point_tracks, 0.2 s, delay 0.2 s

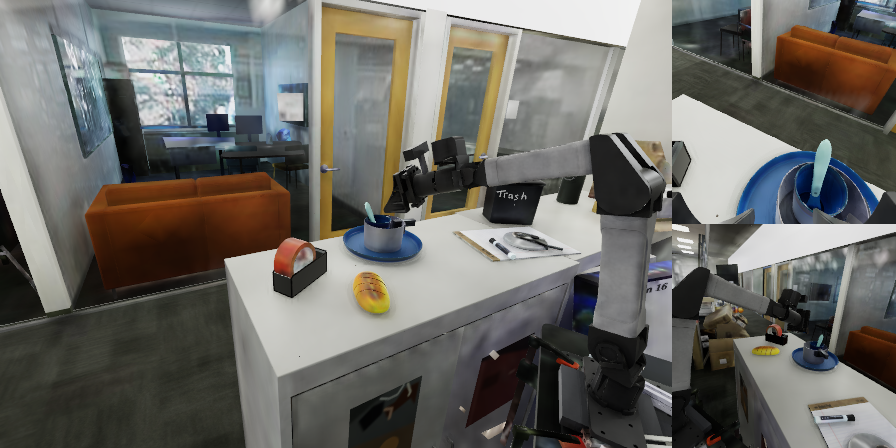R 153 -46 881, -76 10 65, 57 -39 72, 50. Camera 434, 2 -93 -37
0: (434.5, 200.4, 0.803)
1: (386.5, 211.6, 0.855)
2: (398.0, 202.4, 0.906)

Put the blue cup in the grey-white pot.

0: (437.2, 193.3, 0.793)
1: (387.9, 202.1, 0.845)
2: (399.6, 192.8, 0.895)
